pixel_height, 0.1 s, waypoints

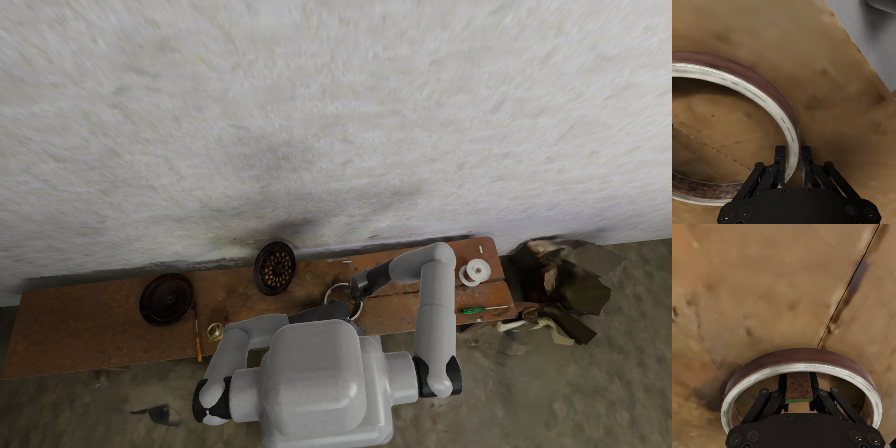R 57 1375 258, -8 100 -4, 44 0 -90, 17. L -39 1372 176, -11 99 8, -61 -1 -79, 14. Camera 1393, -1 92 39, 100 1 0

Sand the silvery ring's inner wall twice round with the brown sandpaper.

R354296018500498500483 L330316019500499501520
